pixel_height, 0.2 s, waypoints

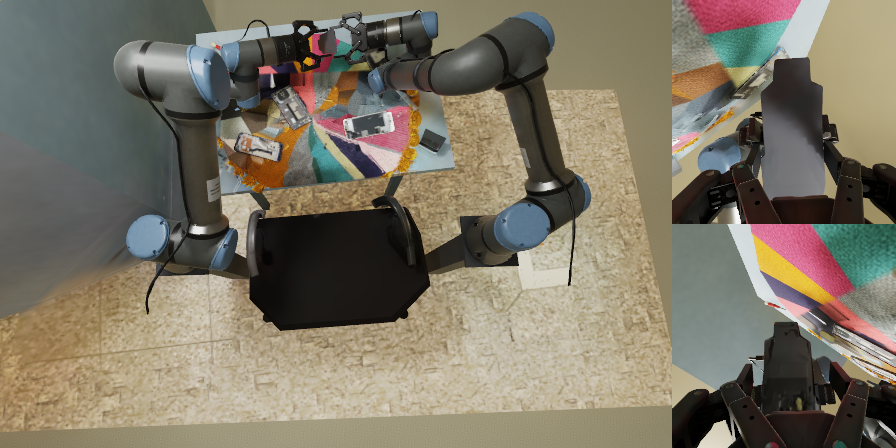R -21 996 810, -97 24 0, 14 58 -80, 78. L -38 972 791, 90 25 35, -15 -59 80, 65. Camera 1118, -1 98 22, 100 1 0

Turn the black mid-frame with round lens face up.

R328044118500500500499 L327043147500500500490
